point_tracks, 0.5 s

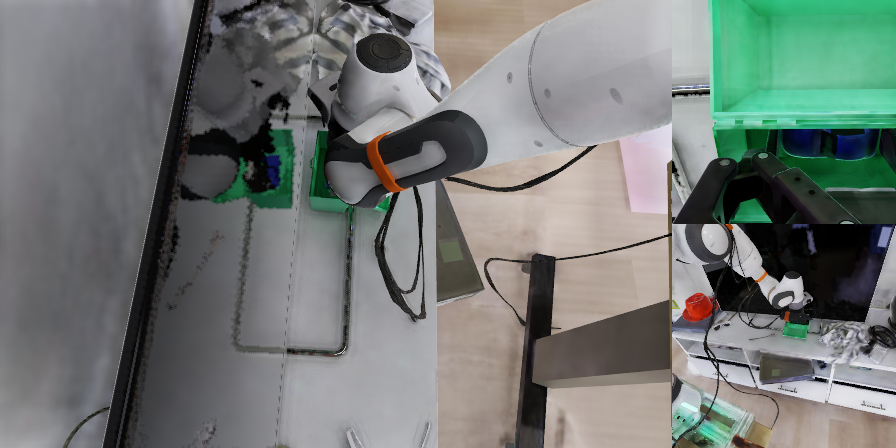R 1 -98 889, -17 33 93, -11 93 -35, 74. Camera 828, 1 -35 -94
0: (349.0, 141.0, 0.778)
1: (339.1, 150.6, 0.906)
2: (333.9, 194.9, 0.873)

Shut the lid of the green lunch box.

0: (349.0, 141.5, 0.777)
1: (339.8, 149.9, 0.906)
2: (334.3, 196.5, 0.872)
